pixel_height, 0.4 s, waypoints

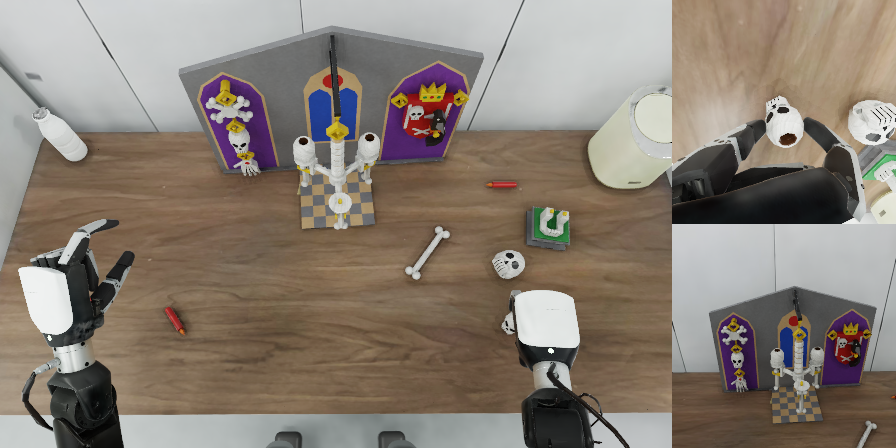R 319 802 169, 24 96 16, -13 -13 98, 35, tips -10 127 179, -7 183 173, -12 129 110, -34 125 105, -51 127 109. L -319 616 248, 58 32 75, -9 -89 45, 49, tips 56 120 171, 51 191 164, 41 131 105, 62 128 97, 78 128 96. Camera 849, 0 91 41, 100 0 0

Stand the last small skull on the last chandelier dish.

R457264139503451503465t500500500i500500500m500500500 L120242233500500500507t500501500i500500500
